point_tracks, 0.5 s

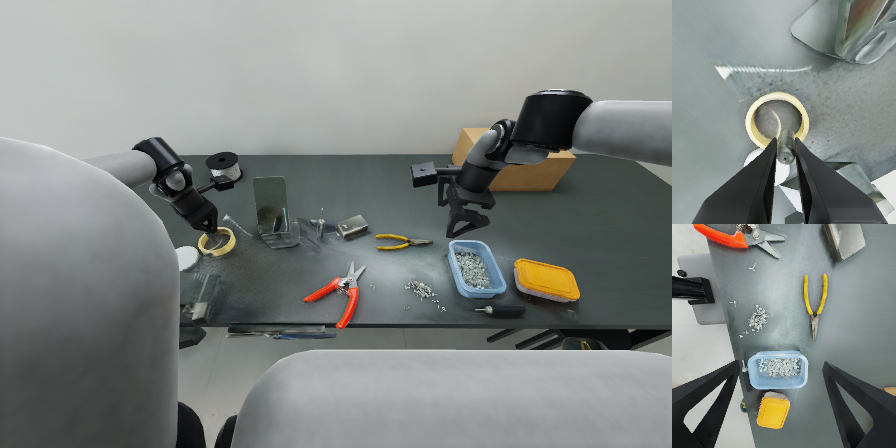R 230 -14 526, -14 67 73, 9 -73 68, 89. L -325 10 664, 11 59 80, 77 46 -44, 19. Base. Camera 561, -1 -69 -72
0: (479.6, 169.1, 0.438)
1: (453.2, 237.2, 0.489)
2: (442.4, 199.6, 0.563)
10: (184.1, 196.4, 0.568)
11: (215.3, 231.2, 0.655)
12: (206.9, 224.2, 0.673)
base: (0.000, 0.000, 0.000)

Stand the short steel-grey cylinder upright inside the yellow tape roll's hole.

0: (479.5, 169.1, 0.438)
1: (453.2, 237.2, 0.489)
2: (442.3, 199.5, 0.563)
10: (186.1, 205.7, 0.589)
11: (215.5, 238.0, 0.677)
12: (208.7, 232.3, 0.692)
